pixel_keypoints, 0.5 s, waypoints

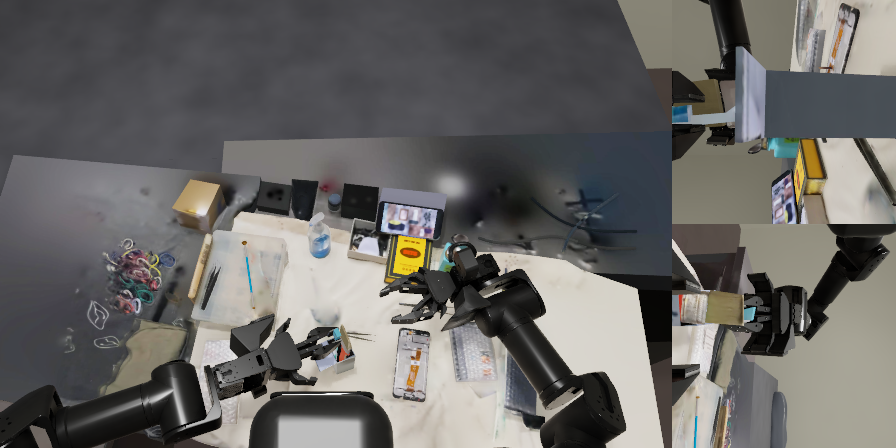R 110 167 1038, -94 28 -16, -33 -83 44, 51. L -6 225 1008, 88 -26 39, -42 -80 43, 16. Camera 1179, 1 -47 -89

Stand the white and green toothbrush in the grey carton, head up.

R607595500559644501547601499 L442707518494669515499682522
